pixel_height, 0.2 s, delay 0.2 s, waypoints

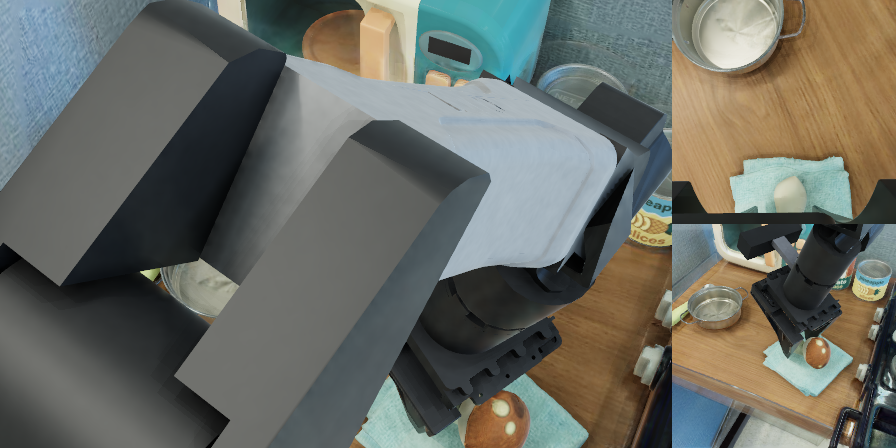R 72 594 300, -26 93 27, 79 4 61, 47. Camera 624, 0 81 59, 100 0 0

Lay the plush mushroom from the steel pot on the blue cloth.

R471320120501501497527
